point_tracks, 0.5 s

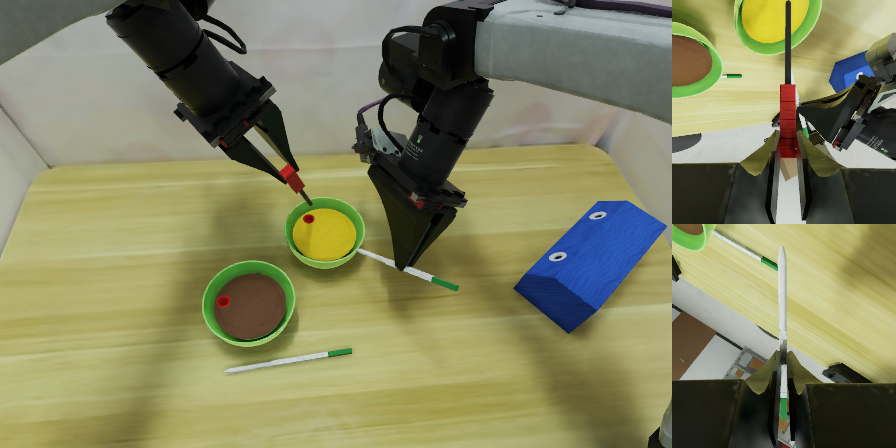R 77 36 497, -39 82 43, 79 5 61, 5. L -59 -62 468, 43 50 75, 72 -69 5, 13. Camera 544, 5 -59 -81
0: (455.9, 163.3, 0.446)
1: (395.2, 255.1, 0.489)
2: (410.5, 255.3, 0.505)
10: (208.5, 82.7, 0.378)
11: (292.1, 155.4, 0.469)
12: (269.5, 176.6, 0.467)

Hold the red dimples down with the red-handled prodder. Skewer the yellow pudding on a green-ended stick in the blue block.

0: (456.5, 162.6, 0.444)
1: (397.0, 254.5, 0.490)
2: (409.2, 254.6, 0.502)
10: (219.8, 96.6, 0.404)
11: (290.2, 172.1, 0.492)
12: (277.1, 183.9, 0.490)
